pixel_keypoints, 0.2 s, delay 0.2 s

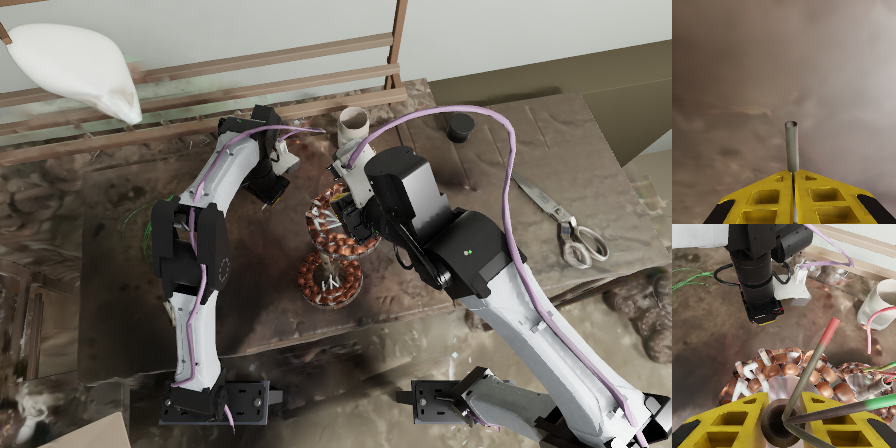R 17 -42 606, -48 -30 83, 78 -58 25, 16. L -157 -61 912, 0 40 92, 83 51 -22, 1. Camera 867, -1 -39 -92

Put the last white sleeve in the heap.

R555486492502452488512441482 L424422502436464503431460501
